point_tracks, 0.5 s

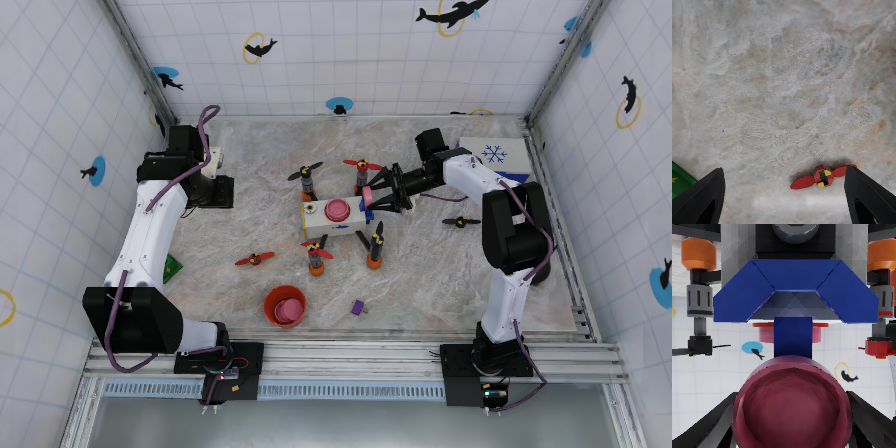R 83 -66 956, -91 29 30, 12 87 -48, 53. L -272 -60 893, 2 9 100, 100 0 -1, 63. Camera 950, -2 -49 -87
0: (417.8, 181.1, 0.920)
1: (367.7, 184.7, 0.974)
2: (372.6, 209.9, 0.939)
10: (197.4, 187.9, 0.773)
11: (234.9, 197.5, 0.892)
12: (198.5, 197.6, 0.893)

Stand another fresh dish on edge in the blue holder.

0: (417.0, 183.2, 0.929)
1: (368.7, 193.8, 0.973)
2: (370.9, 204.9, 0.957)
10: (197.4, 188.0, 0.773)
11: (234.8, 197.5, 0.892)
12: (198.7, 197.6, 0.893)
